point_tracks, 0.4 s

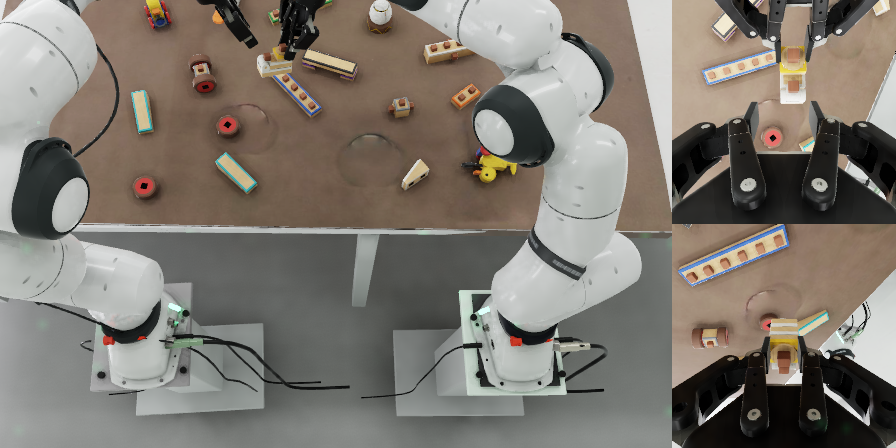R -98 -349 1154, -36 63 68, 39 77 -51, 31. L -170 -363 1105, 36 41 84, 36 77 -53, 50. Camera 1153, 0 -36 -93
0: (306.4, -5.0, 1.072)
1: (282.5, 41.6, 1.167)
2: (291.2, 57.2, 1.141)
10: (213.2, -12.9, 1.004)
11: (252.4, 45.3, 1.086)
12: (242.1, 23.6, 1.123)

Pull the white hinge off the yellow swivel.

0: (300.6, -17.8, 1.072)
1: (280.5, 35.1, 1.159)
2: (283.7, 41.0, 1.149)
10: (218.3, -14.5, 1.014)
11: (257.3, 43.4, 1.094)
12: (247.0, 22.3, 1.132)
